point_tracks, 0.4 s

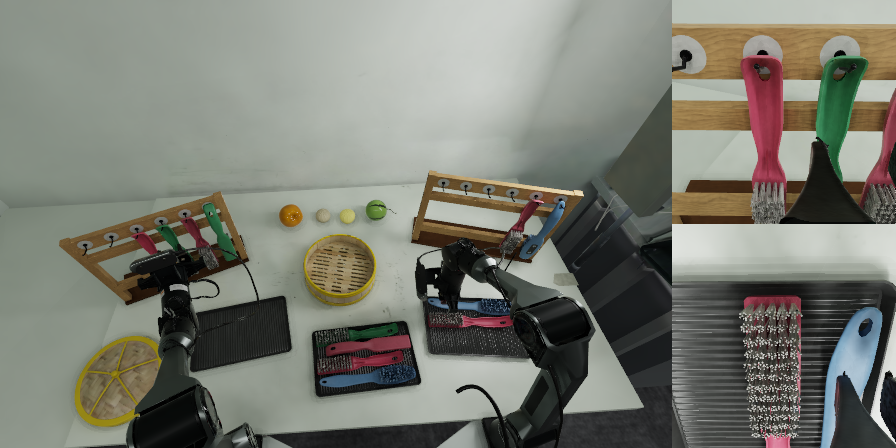R 303 206 938, 10 62 78, 5 -78 62, 18. L -403 70 816, -42 -59 69, 91 -33 27, 39. Camera 926, -2 -62 -79
0: (451.5, 276.0, 0.845)
1: (445.3, 304.0, 0.926)
2: (443.2, 291.4, 0.950)
10: (174.6, 288.1, 0.733)
11: (183.0, 248.4, 0.824)
12: (157.7, 257.0, 0.809)

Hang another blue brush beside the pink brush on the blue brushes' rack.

0: (453.1, 274.5, 0.834)
1: (446.7, 303.0, 0.915)
2: (444.5, 290.0, 0.939)
10: (174.9, 297.2, 0.719)
11: (183.4, 255.9, 0.811)
12: (157.7, 264.8, 0.795)
